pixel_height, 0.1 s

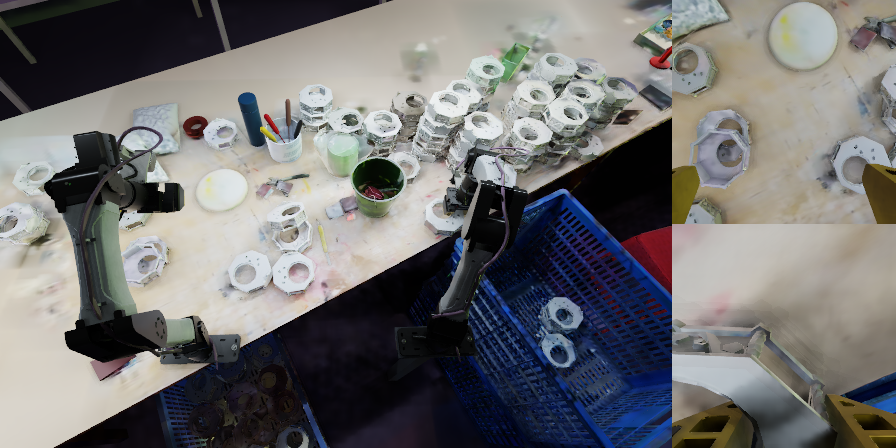R 386 937 577, -1 100 -2, 100 1 -5, 38. L -407 663 440, -5 87 49, 100 2 5, 94. Camera 979, 1 87 50, 100 -1 0

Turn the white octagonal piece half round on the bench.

R457216038501531499496 L154200316
